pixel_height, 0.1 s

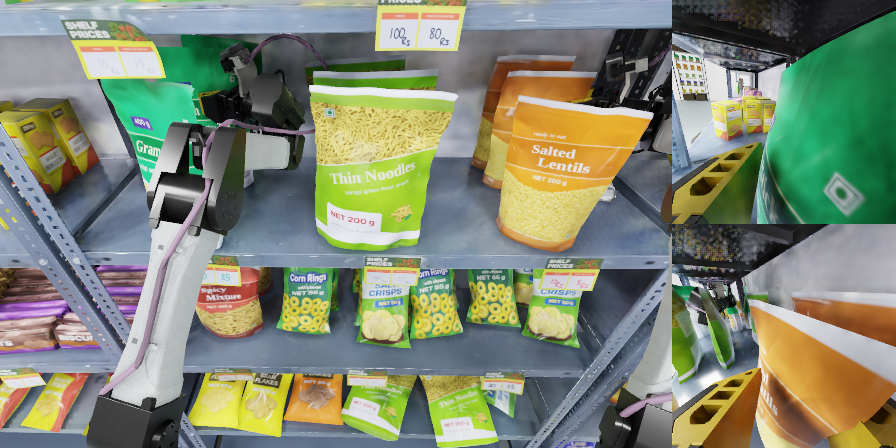R 444 240 689, -84 0 55, 55 -2 84, 51. L -247 214 701, -92 -14 38, 39 -13 91, 52. Camera 427, -1 62 79, 100 1 0

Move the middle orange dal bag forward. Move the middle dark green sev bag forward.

R560105185499500501487 L213093213500500500498
